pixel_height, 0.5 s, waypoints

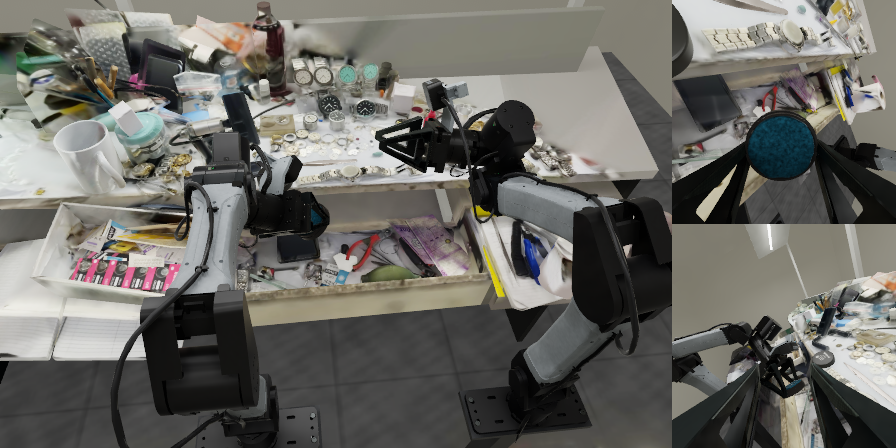R 81 472 565, -99 -10 1, -3 42 91, 55. L -50 612 511, 61 70 38, 79 -53 -31, 68. Camera 812, 0 77 64, 100 0 0

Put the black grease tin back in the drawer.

R407115381440495494499 L302256115481474544459
